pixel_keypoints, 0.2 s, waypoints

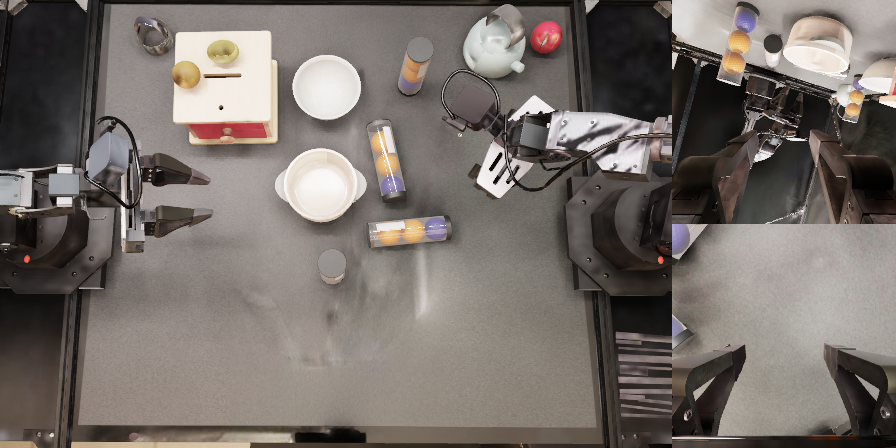R 239 -102 890, -13 0 99, 56 -82 8, 63. L -180 -38 777, 94 -2 33, -17 -89 43, 45. Camera 943, 0 -18 -98

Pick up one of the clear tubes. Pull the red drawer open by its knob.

R667406488626462489647389491 L279447490368420509375472506
